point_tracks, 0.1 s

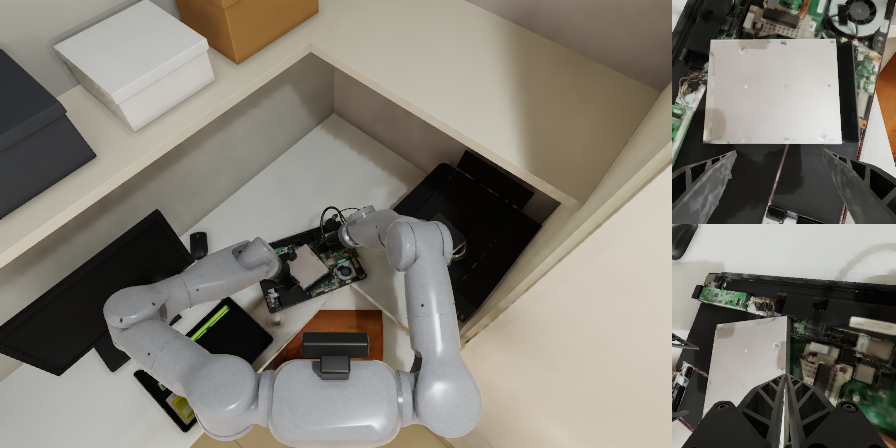R -47 85 1327, -53 32 78, 71 -33 62, 0. L -149 166 1294, 25 28 93, 64 67 -37, 69. Camera 1260, 1 -51 -86
0: (341.6, 239.3, 1.234)
1: (319.1, 251.4, 1.321)
2: (323.6, 249.1, 1.334)
10: (274.1, 269.9, 1.183)
11: (297.4, 286.9, 1.278)
12: (280.5, 266.7, 1.311)

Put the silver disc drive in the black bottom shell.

0: (341.5, 240.3, 1.238)
1: (319.2, 252.1, 1.326)
2: (323.7, 249.9, 1.338)
10: (274.5, 270.3, 1.186)
11: (297.7, 287.1, 1.280)
12: (281.0, 267.1, 1.313)
